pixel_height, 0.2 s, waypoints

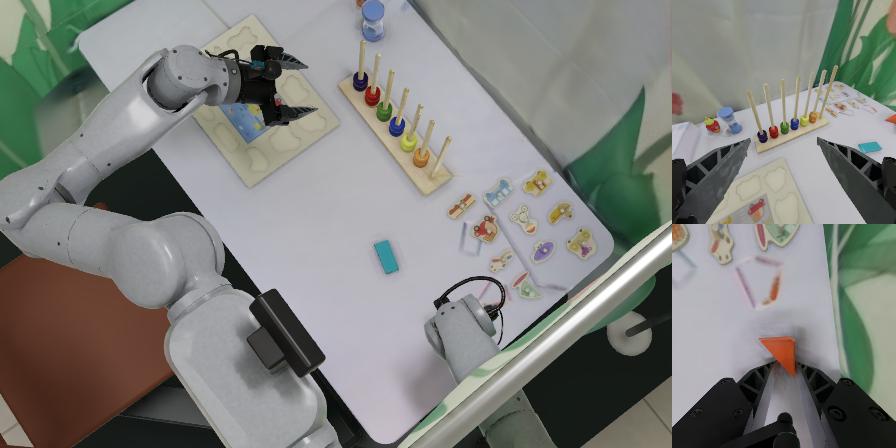R 230 1757 252, 14 99 8, 52 0 -85, 19. L -53 1565 657, 80 57 18, 22 1 -98, 78. Camera 1780, 0 97 26, 100 0 0

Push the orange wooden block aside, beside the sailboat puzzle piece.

R487319023501492499499
